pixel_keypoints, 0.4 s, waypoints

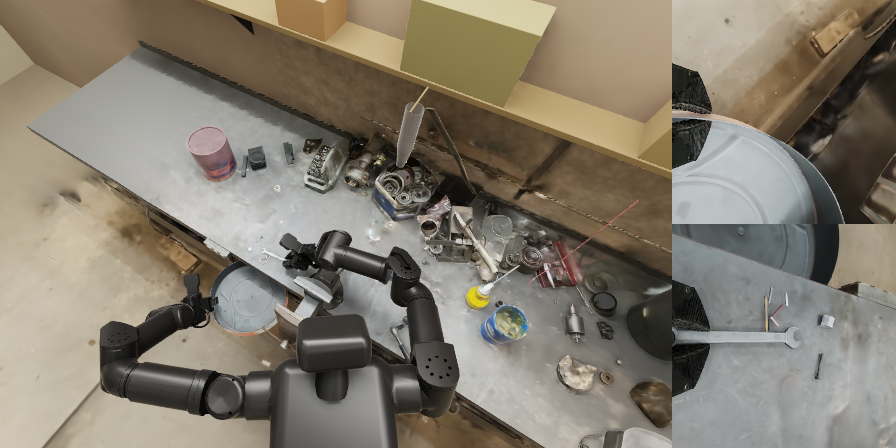R -202 148 1397, -56 14 81, 43 -79 43, 12. L -514 316 1416, -9 7 99, 98 -20 10, 4. Camera 1302, -1 -49 -87

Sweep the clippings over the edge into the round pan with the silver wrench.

R463555498447563497450556494 L368621500379613500376613500
